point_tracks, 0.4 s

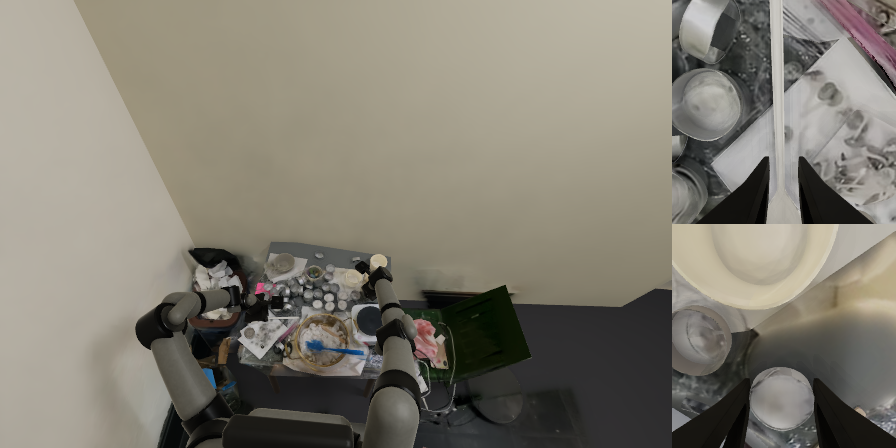R 137 275 1298, -20 49 85, 76 -47 45, 39. L -262 348 1210, 28 62 74, 6 76 -65, 18. Camera 1177, 3 -65 -76
0: (379.7, 282.6, 1.196)
1: (365.0, 297.0, 1.285)
2: (375.5, 288.7, 1.311)
10: (250.4, 303.4, 1.121)
11: (265.2, 322.3, 1.197)
12: (266.0, 312.7, 1.222)

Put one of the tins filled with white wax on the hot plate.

0: (383.5, 276.3, 1.161)
1: (369.5, 290.9, 1.252)
2: (377.9, 284.2, 1.273)
10: (241.6, 301.0, 1.044)
11: (256.8, 327.3, 1.106)
12: (260.3, 306.1, 1.157)
